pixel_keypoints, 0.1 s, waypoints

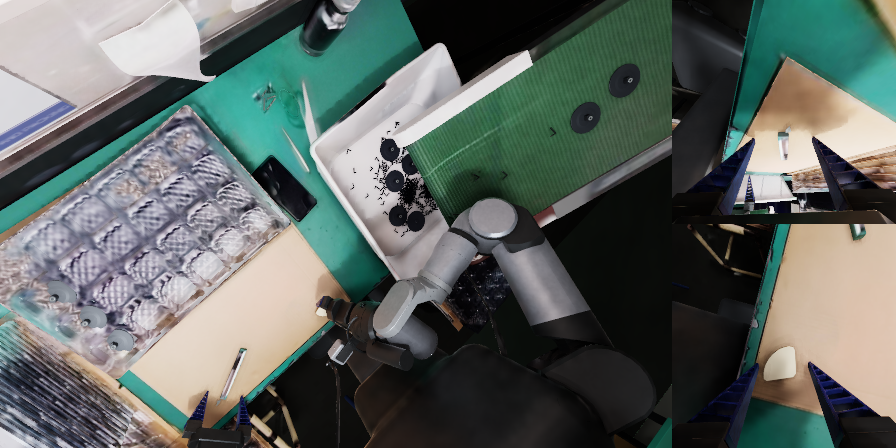R -21 238 801, -55 19 81, -74 -57 -37, 71. L -283 441 748, -15 -52 84, -86 -35 -38, 85. Camera 753, 36 13 -93

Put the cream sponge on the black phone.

R518632510505642510478616507 L380843500366755498410764502
